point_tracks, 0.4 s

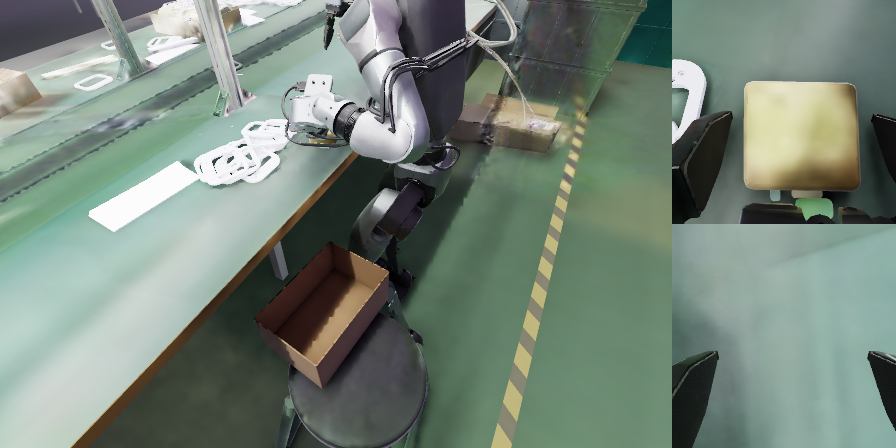R 11 -449 861, -28 90 34, -79 -42 44, 81. L -24 -212 754, 18 -12 98, 98 12 -16, 82. Camera 424, -4 -68 -73
0: (354.7, -4.8, 0.821)
1: (356.7, 52.0, 0.839)
2: (325.0, 44.6, 0.884)
10: (312.4, 119.2, 0.636)
11: (347.9, 130.8, 0.746)
12: (303.5, 127.4, 0.762)

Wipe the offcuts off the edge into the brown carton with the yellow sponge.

0: (354.7, -4.8, 0.821)
1: (356.8, 52.0, 0.839)
2: (325.0, 44.6, 0.884)
10: (312.2, 119.5, 0.637)
11: (338.8, 130.3, 0.749)
12: (312.0, 128.2, 0.759)
